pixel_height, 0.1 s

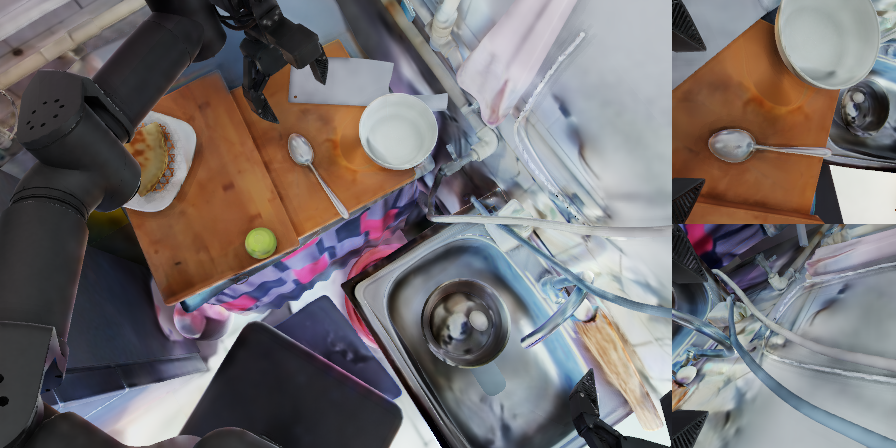R 400 767 -54, 22 59 78, 96 -1 -27, 103. L -63 885 396, 28 90 -34, -74 -2 -68, 103. Camera 966, 0 98 20, 100 0 0

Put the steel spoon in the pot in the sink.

L293119072498510497499
